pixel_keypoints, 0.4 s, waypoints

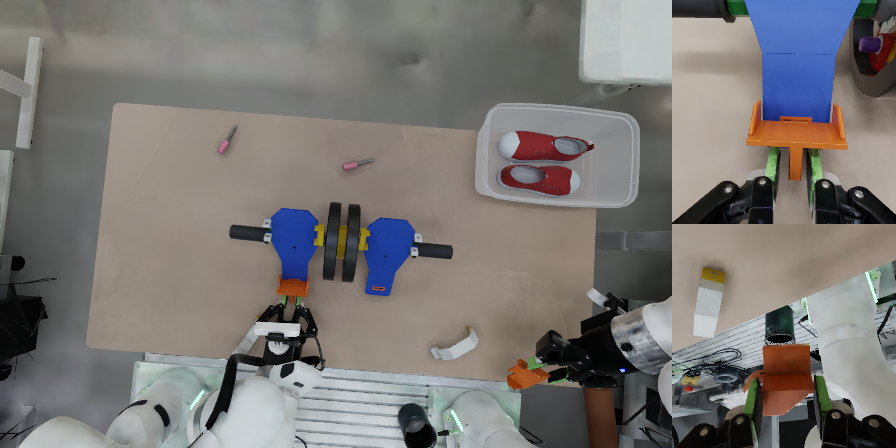R 398 280 647, -35 56 75, 83 56 -3, 42. L -100 167 769, 8 -71 70, 99 11 -1, 21. Camera 819, 0 -5 -100

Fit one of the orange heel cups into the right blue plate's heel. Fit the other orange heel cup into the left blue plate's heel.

R765692500701713499710722501 L443703465462624468447621468
